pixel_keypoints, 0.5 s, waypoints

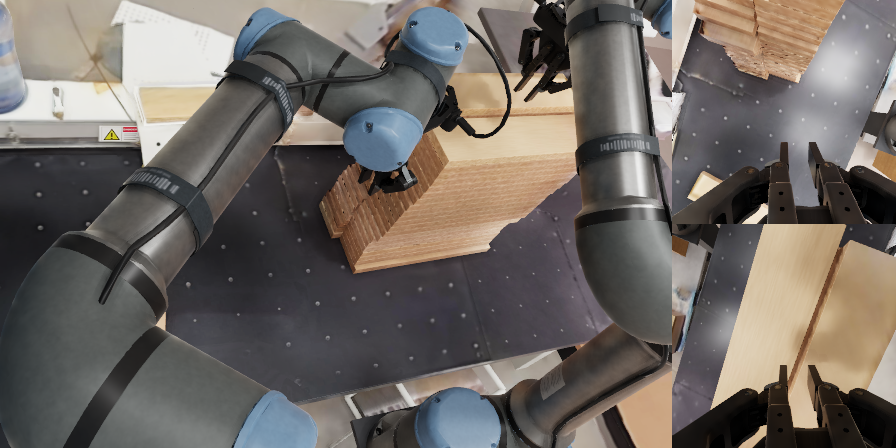R 333 -234 999, -35 56 75, -60 -75 28, 20. L 54 -66 904, -18 47 86, 59 75 -28, 20. Camera 1007, 32 -54 -78

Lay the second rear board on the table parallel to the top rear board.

R824261594780342586769321588 L618270509601368503588336511
